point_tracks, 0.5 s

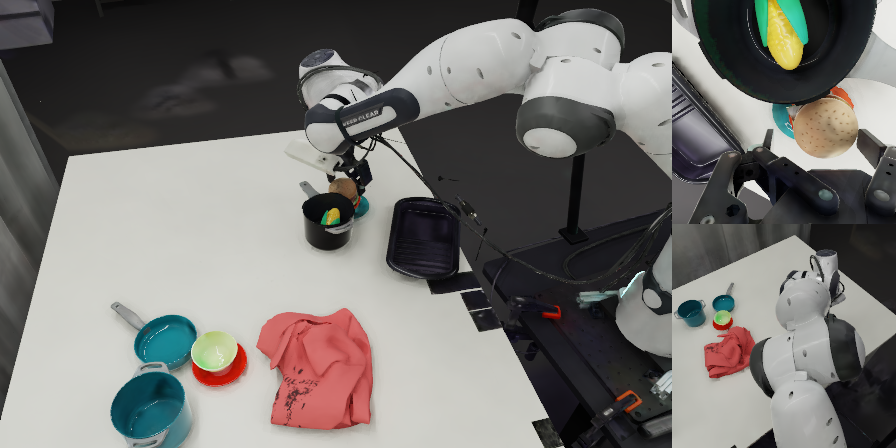R 26 -86 1256, 18 66 73, -75 -38 54, 88. Camera 866, 0 -73 -69
0: (337.8, 148.2, 1.169)
1: (364.8, 195.4, 1.227)
2: (329.7, 179.6, 1.285)

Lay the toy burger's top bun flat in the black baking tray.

0: (334.8, 149.2, 1.176)
1: (360.5, 196.6, 1.236)
2: (325.4, 180.3, 1.292)
